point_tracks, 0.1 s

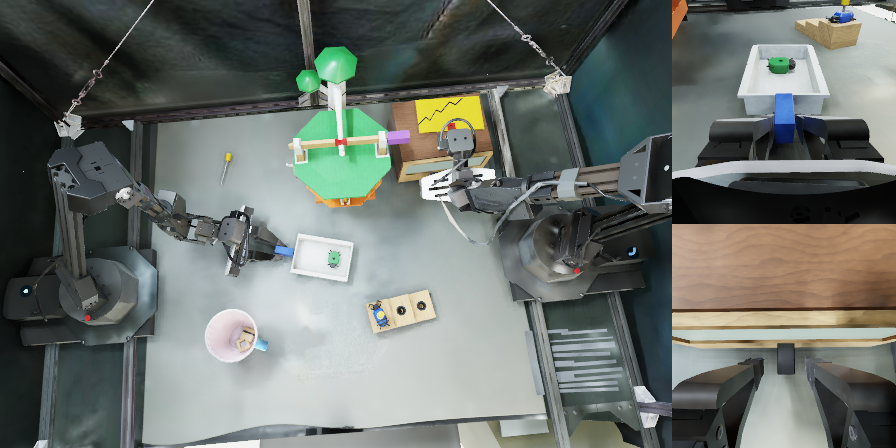R 241 -99 1045, -6 -25 97, 99 -12 3, 35. L -120 60 1031, 94 26 24, -19 94 -28, 16. Camera 1019, -1 -28 -96
0: (460.6, 189.5, 0.929)
1: (431.6, 181.2, 1.045)
2: (455.9, 178.4, 1.046)
10: (227.5, 237.5, 1.002)
11: (279.7, 259.0, 1.026)
12: (283.3, 243.5, 1.036)

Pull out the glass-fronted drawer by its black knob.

0: (460.1, 189.9, 0.936)
1: (431.2, 181.8, 1.052)
2: (456.0, 178.8, 1.053)
10: (227.5, 237.5, 1.002)
11: (280.5, 255.5, 1.028)
12: (282.5, 246.9, 1.033)
